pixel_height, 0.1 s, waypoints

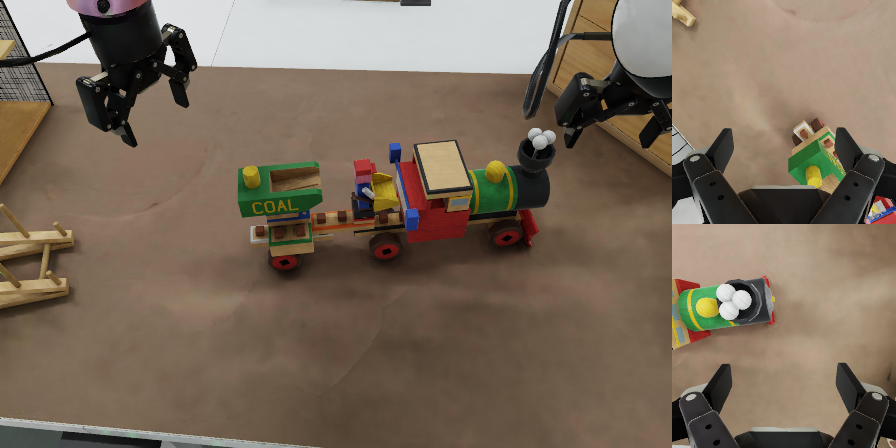R 310 456 468, -1 99 15, 100 1 -4, 87. L -246 445 514, -2 100 -2, 57 3 82, 88. Camera 703, -3 79 61, 100 4 0

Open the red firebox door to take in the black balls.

R626131249491498500499 L133128252502507497499
